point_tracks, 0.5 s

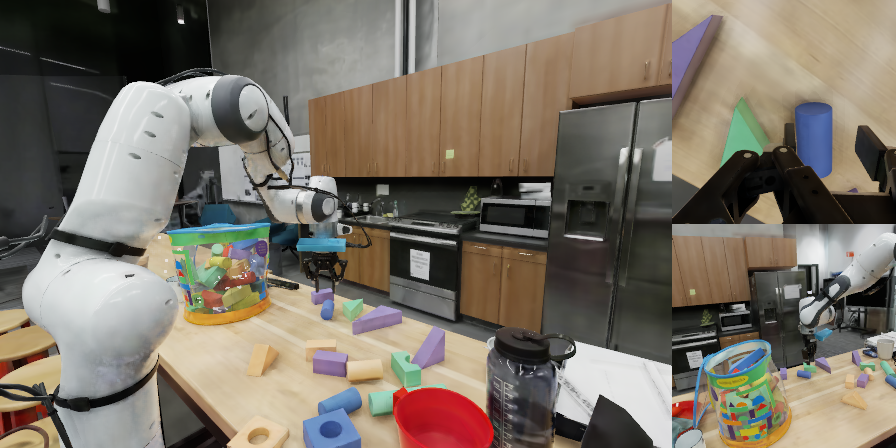R -32 201 1001, 2 99 15, -99 0 17, 49. Camera 452, -3 -99 -15
0: (324.5, 251.2, 0.984)
1: (336.6, 289.6, 0.995)
2: (314.8, 288.8, 1.007)

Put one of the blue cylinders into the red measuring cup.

0: (322.0, 257.0, 1.036)
1: (336.6, 292.6, 1.054)
2: (310.2, 293.4, 1.054)
